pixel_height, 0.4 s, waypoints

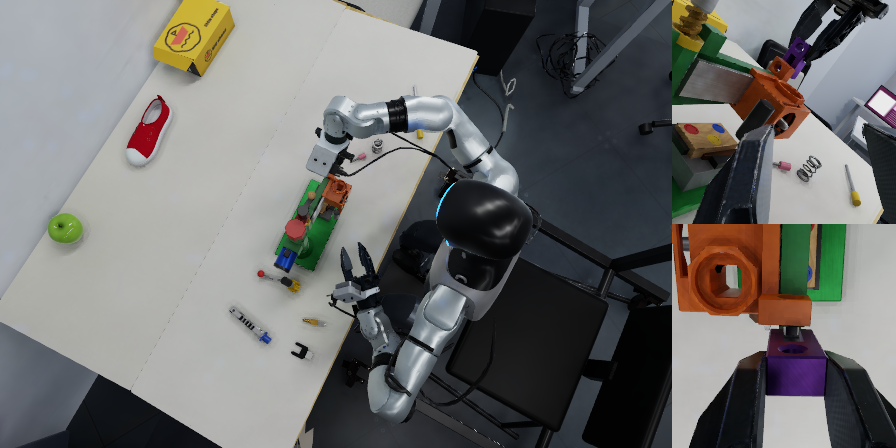R -9 970 381, -10 97 -22, -90 1 44, 22. L 37 986 183, -28 -14 95, 79 -59 15, 39. Camera 1159, 0 97 24, 100 0 0

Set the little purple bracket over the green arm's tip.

R332163189501500499478 L352250174499500500501
